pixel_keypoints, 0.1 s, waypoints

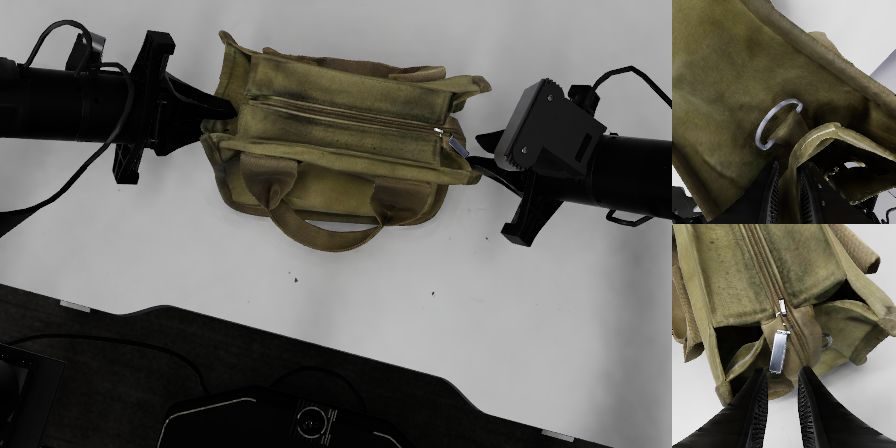R 135 -62 710, -62 -17 77, 46 -87 18, 15. L -108 -98 719, 84 -1 55, 35 -76 -55, 11. Camera 863, 0 -20 -98

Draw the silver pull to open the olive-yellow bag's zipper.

R769422498641428497660372498 L250325500385327504380353496
